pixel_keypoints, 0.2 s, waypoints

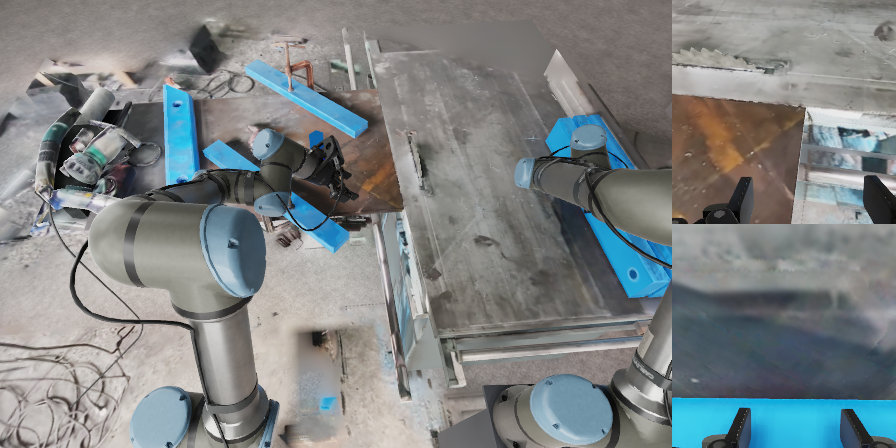R 763 -67 1189, 43 48 77, -7 -83 56, 62. L 46 -106 1098, 69 25 68, 24 81 -54, 75. Camera 995, -1 -56 -83

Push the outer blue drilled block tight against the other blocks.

R749435501751483503742454498 L486423500
